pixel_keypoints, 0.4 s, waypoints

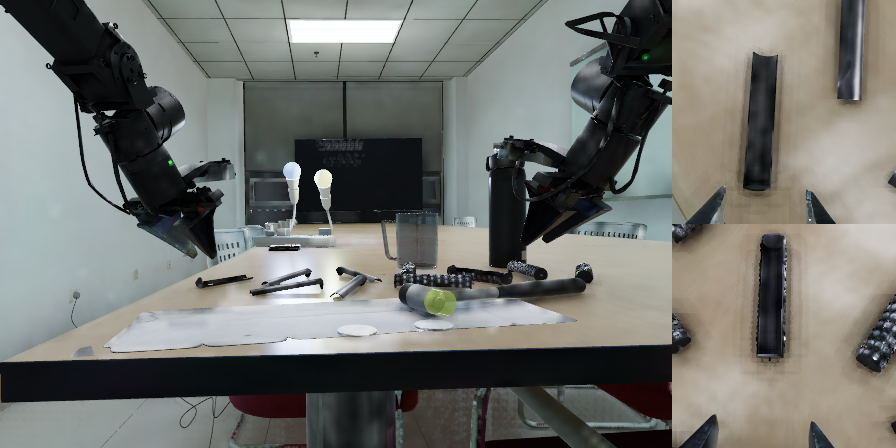R 263 13 549, -32 80 50, 83 -2 56, 41. L -185 36 581, 33 81 48, 83 -1 -55, 36. Camera 97, -1 -100 -2

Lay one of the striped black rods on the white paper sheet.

R753399521682522522708520516 L316423499377539501353538497
